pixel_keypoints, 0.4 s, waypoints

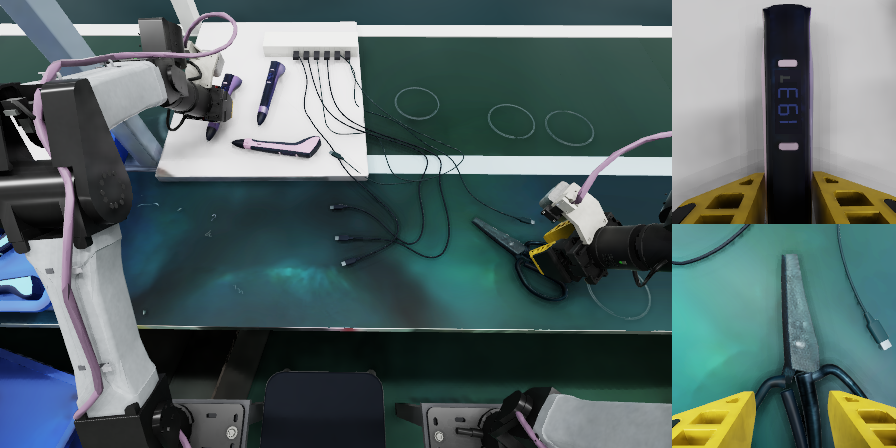R 337 37 531, -32 6 94, 74 -61 29, 38. L -254 -250 713, 12 -18 98, 98 15 -9, 23. Camera 563, 0 -45 -89

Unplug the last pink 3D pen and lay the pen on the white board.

R805541504705561499725525505 L353311501388327502379325499
